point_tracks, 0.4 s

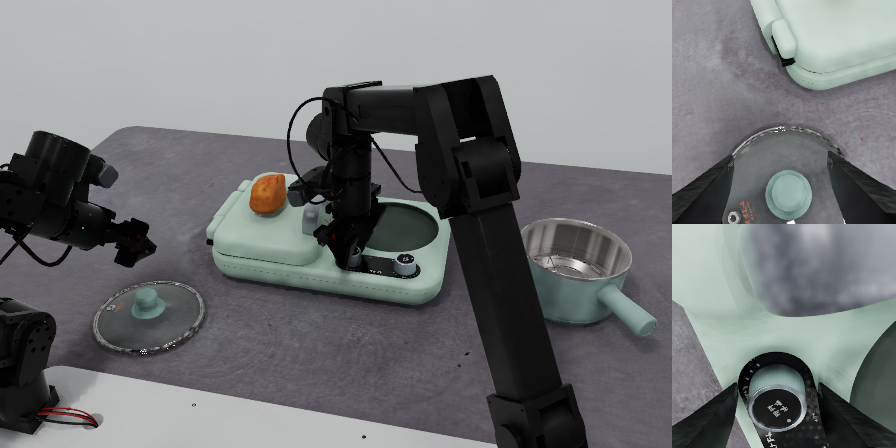R 25 47 937, 1 84 54, 51 -47 72, 49. L -283 27 852, 36 24 90, 87 27 -42, 58. Camera 615, 0 -84 -54
0: (352.3, 186.3, 0.872)
1: (340.9, 266.2, 0.912)
2: (363.0, 243.5, 0.962)
10: (69.3, 222.4, 0.744)
11: (154.6, 251.2, 0.836)
12: (114.0, 235.3, 0.868)

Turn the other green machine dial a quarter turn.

0: (352.1, 180.4, 0.865)
1: (339.9, 261.3, 0.904)
2: (362.4, 238.5, 0.955)
10: (69.3, 222.4, 0.744)
11: (154.5, 251.2, 0.836)
12: (114.1, 235.3, 0.868)
